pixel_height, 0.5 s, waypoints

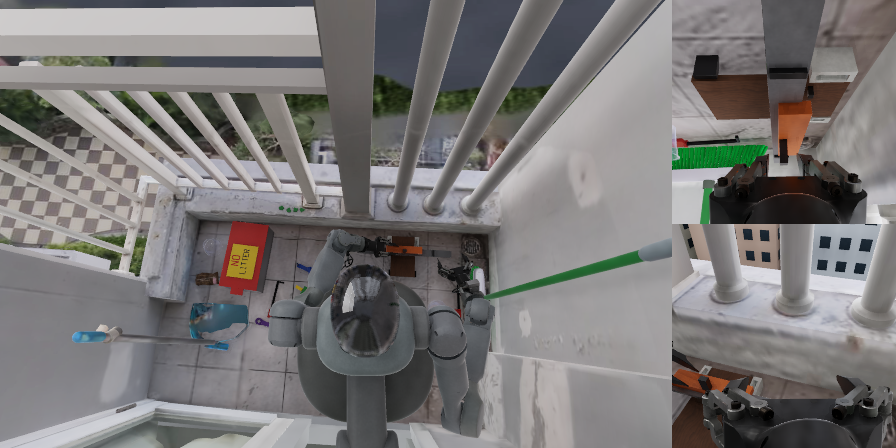R 364 1601 298, -18 59 79, 98 0 22, 97. L 165 1714 349, 86 50 -5, 6 -1 100, 31. Camera 1834, -6 96 27, 100 7 0

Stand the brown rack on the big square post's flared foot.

L405251100500500501499
